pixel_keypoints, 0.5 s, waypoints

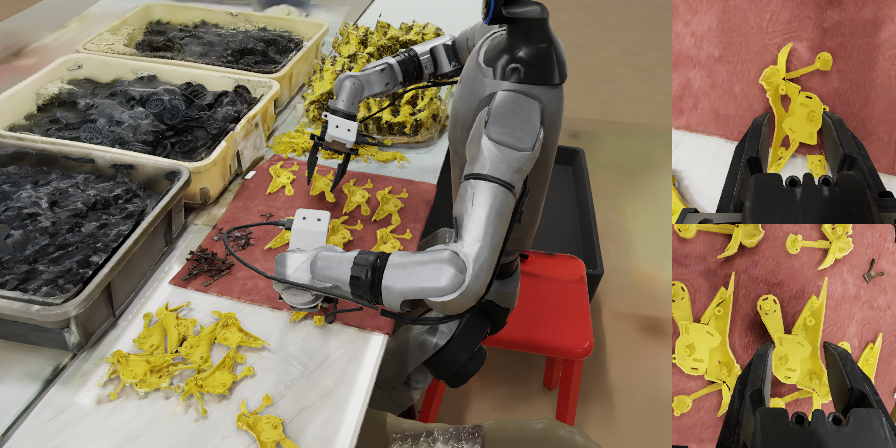R -26 -74 1186, -30 93 19, -95 -28 -11, 38. L -38 110 978, 4 30 95, 100 4 -5, 39. Camera 687, 0 -80 -60

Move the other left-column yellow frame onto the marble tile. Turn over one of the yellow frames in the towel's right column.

R508340500491439497480434501 L470574487481602490467603487
